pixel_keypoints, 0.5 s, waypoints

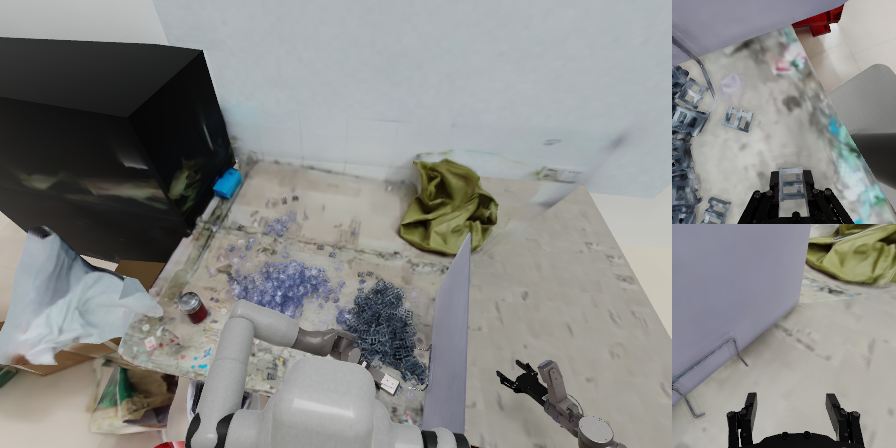R 548 458 1024, -33 -25 91, 91 -34 24, 70. L 137 585 1138, 41 76 51, -57 64 -51, 23. Camera 1290, 1 -62 -78

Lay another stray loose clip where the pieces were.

L524720498538755494542741490
